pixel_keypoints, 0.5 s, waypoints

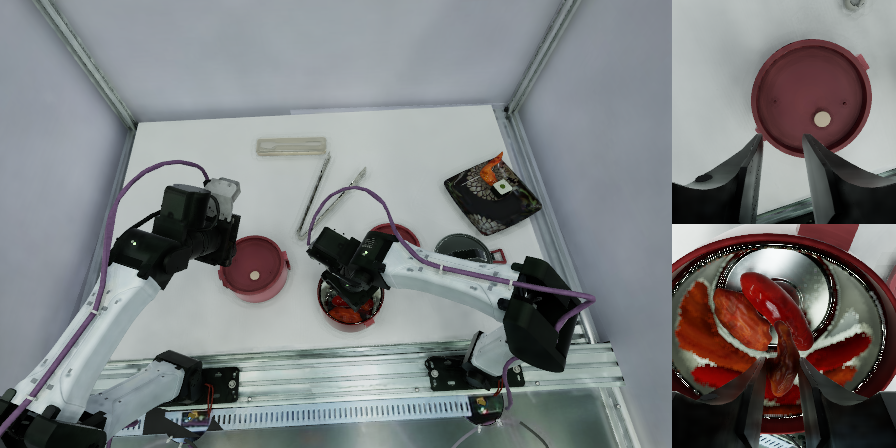R 46 159 818, -15 33 93, 69 -64 33, 27. L -228 47 778, 18 -11 98, 95 27 -15, 34. Camera 876, -1 -47 -88

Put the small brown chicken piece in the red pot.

R531602522509626517527599522 L360550501405539500378528501
